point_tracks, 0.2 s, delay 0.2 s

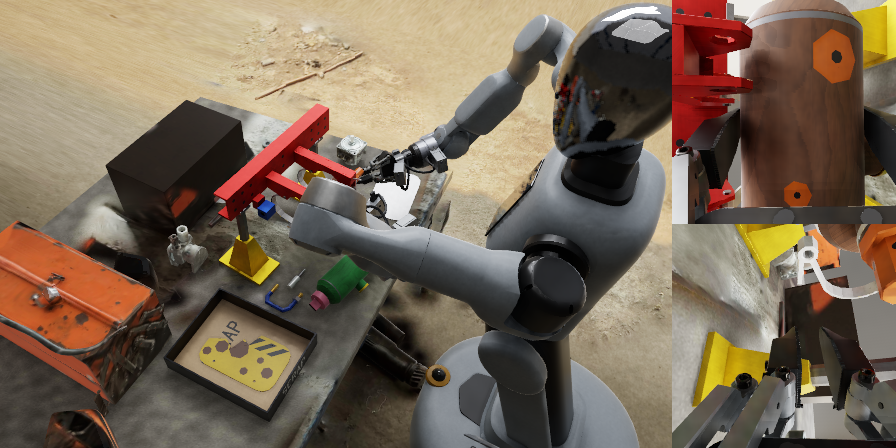R 49 -120 1513, -93 36 -10, -23 -76 -60, 17. L -6 -64 1395, -49 -46 74, 24 75 62, 76. Camera 1189, 1 -66 -75
0: (394.4, 164.4, 1.525)
1: (355.3, 185.2, 1.524)
2: (352.5, 174.2, 1.502)
10: (358.4, 220.3, 1.306)
11: (338.0, 212.8, 1.425)
12: (328.9, 183.2, 1.365)

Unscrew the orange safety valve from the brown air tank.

0: (428.6, 162.1, 1.504)
1: (392.6, 189.0, 1.492)
2: (384.6, 168.9, 1.487)
10: (371.0, 235.6, 1.294)
11: (351.4, 219.2, 1.403)
12: (347.1, 202.0, 1.369)
